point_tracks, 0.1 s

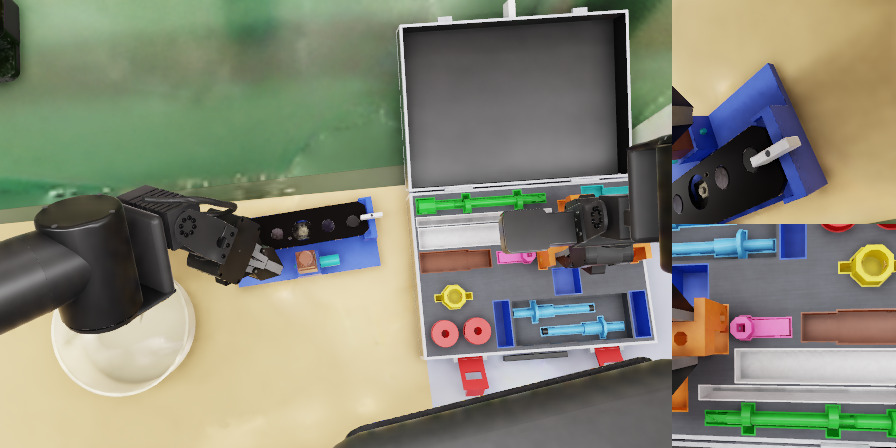R 302 25 815, -1 15 99, -7 -99 15, 24. L -90 56 835, 47 30 83, 34 -93 15, 0. Camera 904, 0 -15 -99
0: (606.3, 229.3, 0.697)
1: (568.1, 259.3, 0.812)
2: (563.8, 226.2, 0.819)
10: (212.3, 240.6, 0.736)
11: (271.5, 258.8, 0.837)
12: (266.1, 272.7, 0.834)

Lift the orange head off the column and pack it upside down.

0: (606.1, 229.8, 0.700)
1: (567.0, 250.6, 0.817)
2: (565.0, 235.6, 0.820)
10: (212.4, 240.5, 0.735)
11: (271.5, 258.8, 0.836)
12: (266.2, 272.7, 0.833)
